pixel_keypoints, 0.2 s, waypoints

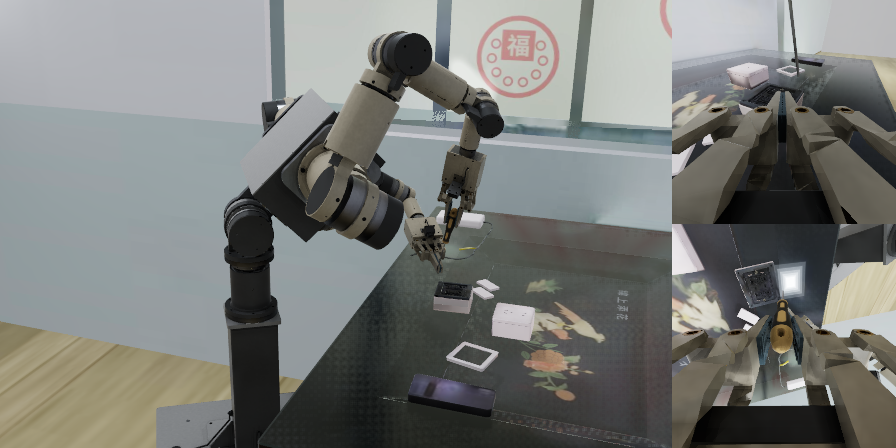R 276 -13 1896, -9 80 59, -88 -34 32, 19. L 256 106 1996, 19 59 -79, -98 7 -18, 0. Base. Camera 856, 0 -94 -34

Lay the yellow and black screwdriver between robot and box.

R624453499608515501602508499 L589520500598564500606563500 B500500500
